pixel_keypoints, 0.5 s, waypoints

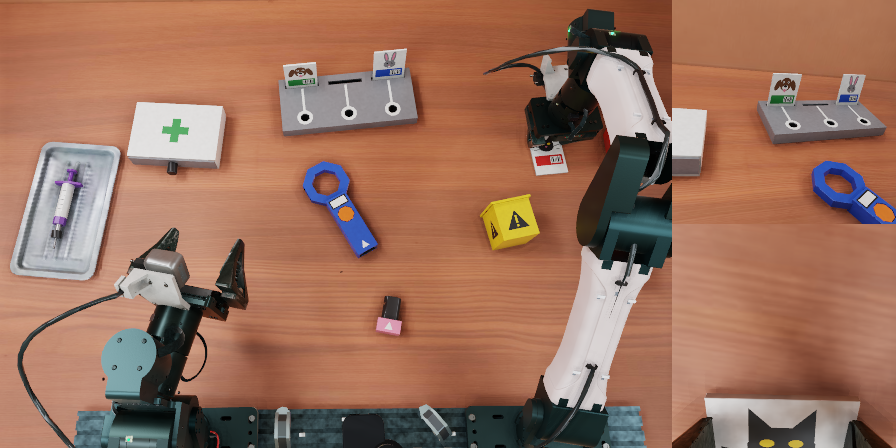R 357 -143 976, 1 31 95, 99 -10 3, 53. L -170 25 750, 25 -89 38, 95 15 -27, 96. Camera 897, -1 -32 -95

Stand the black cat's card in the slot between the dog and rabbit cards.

R739302450691362458732354456 L337661500410539500331519500
